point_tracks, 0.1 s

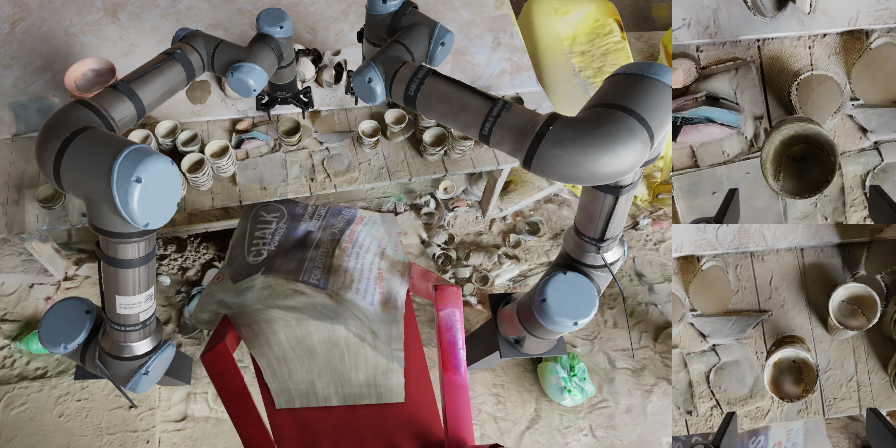R 97 -314 1156, 0 43 90, 100 -4 2, 87. L -134 -291 1227, 0 44 90, 100 -5 3, 88. Camera 1119, 0 -43 -90
0: (377.5, 67.6, 1.048)
1: (352.9, 103.0, 1.155)
2: (394.2, 101.4, 1.158)
10: (282.7, 86.4, 1.119)
11: (306.8, 116.9, 1.228)
12: (267.4, 118.4, 1.225)

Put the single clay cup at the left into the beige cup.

0: (377.5, 67.7, 1.048)
1: (352.8, 103.1, 1.155)
2: (394.3, 101.4, 1.158)
10: (280.3, 77.1, 1.059)
11: (306.0, 109.9, 1.168)
12: (264.6, 111.5, 1.165)
